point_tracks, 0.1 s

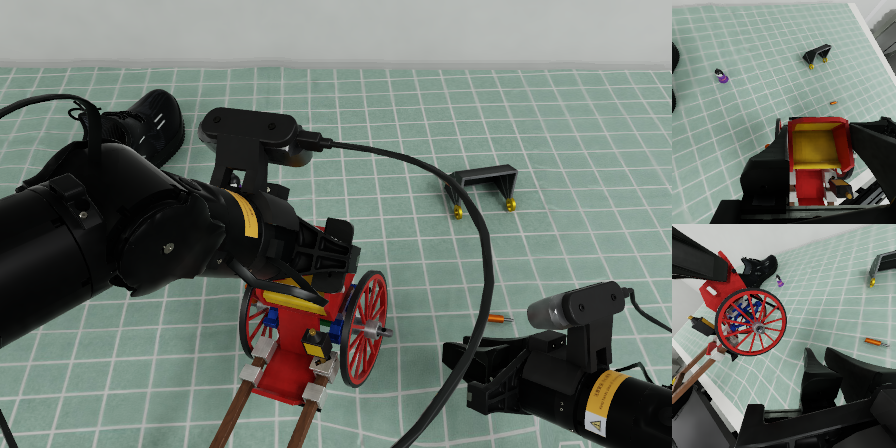R 125 125 518, -61 -11 78, 79 -7 61, 22. L -27 22 467, 36 13 92, 91 16 -38, 72. Camera 577, 1 -63 -77
0: (584.0, 396.3, 0.424)
1: (449.7, 356.3, 0.505)
2: (477.2, 346.9, 0.530)
10: (231.3, 233.5, 0.356)
11: (353.2, 258.7, 0.450)
12: (260.3, 240.6, 0.484)

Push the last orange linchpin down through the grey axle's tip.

0: (570.8, 365.7, 0.440)
1: (452.1, 339.5, 0.533)
2: (481.7, 326.8, 0.554)
10: (231.1, 233.6, 0.356)
11: (331.0, 254.4, 0.457)
12: (280.0, 244.4, 0.476)
